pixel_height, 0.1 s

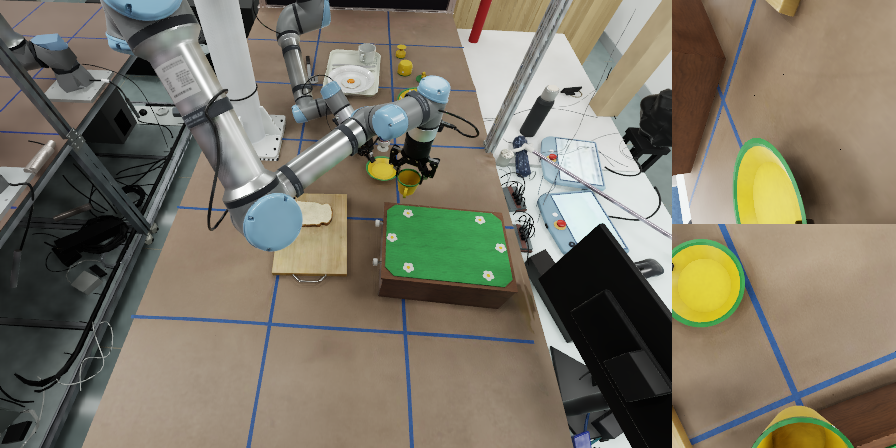R 229 792 722, 0 100 0, 89 0 -45, 74. L 143 966 975, 53 58 -62, -38 81 44, 4. Camera 1003, 0 82 57, 100 0 0

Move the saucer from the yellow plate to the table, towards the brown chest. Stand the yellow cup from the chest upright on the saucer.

R409177212500500501460 L372162025500500499496
